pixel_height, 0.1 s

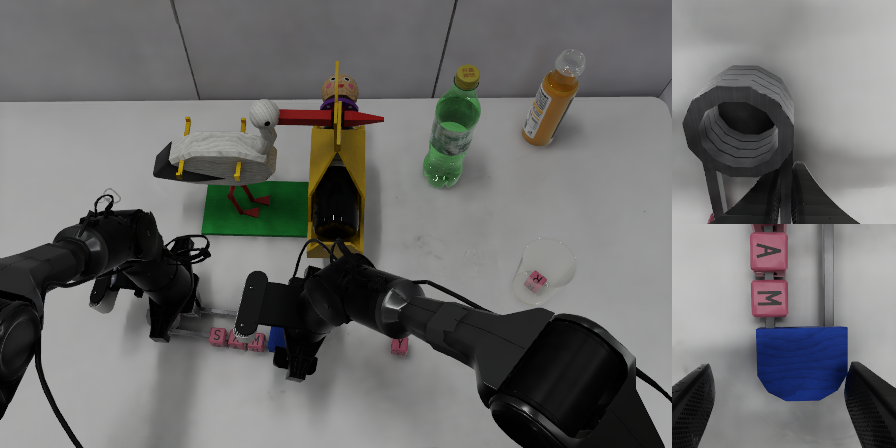R -63 829 263, -33 94 5, 15 0 99, 69. L -207 862 313, 17 98 -3, 13 1 99, 6. Camera 879, 0 89 46, 100 0 0

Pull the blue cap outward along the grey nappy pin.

R284329034501496500501 L191308017500500500494
